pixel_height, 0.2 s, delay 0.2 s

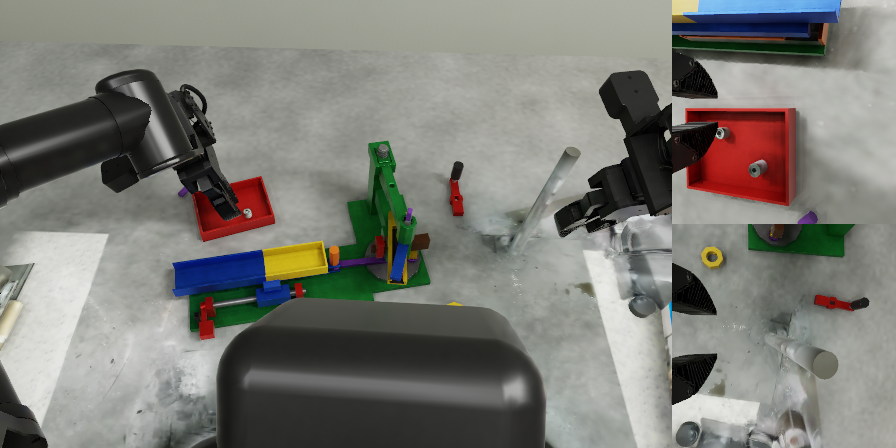R 346 621 449, -7 95 30, 98 2 17, 35. L -187 751 582, 24 97 9, -32 0 95, 22. Camera 833, 0 81 59, 100 0 0

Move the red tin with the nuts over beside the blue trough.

R577224212500500500501 L231209074500500500499
